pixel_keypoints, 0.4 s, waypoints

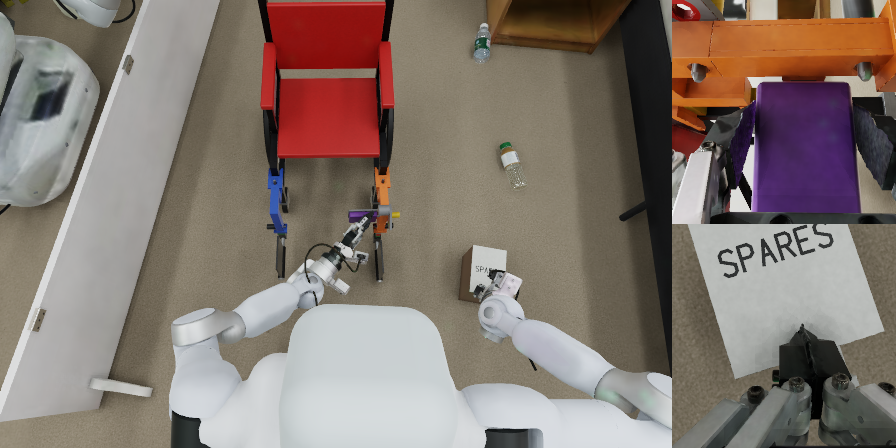R 443 193 1316, 22 -6 97, 88 45 -17, 0. L 104 -23 1333, 64 -72 25, 0 33 95, 60. Camera 1440, 0 -35 -94

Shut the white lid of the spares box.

R660608470651592473657597473 L509533500534492486535485515
